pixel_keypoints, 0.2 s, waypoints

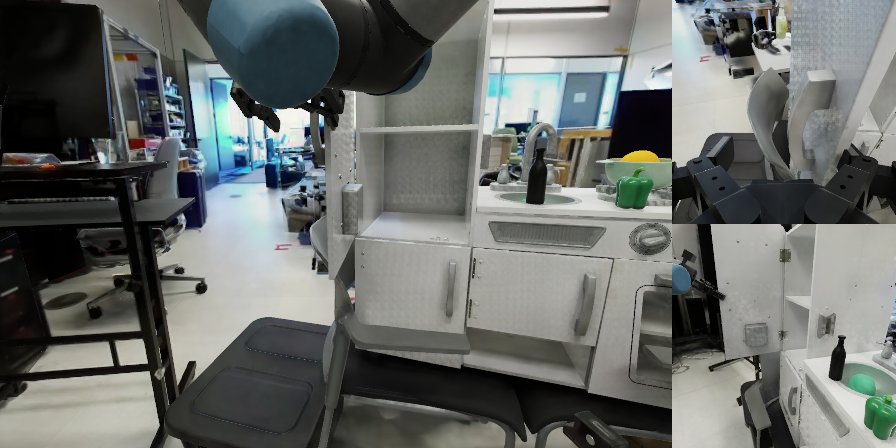R -49 -152 500, 25 27 93, 96 4 -27, 85. Camera 133, -2 -97 -25

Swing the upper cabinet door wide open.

R413271511421356510486352506
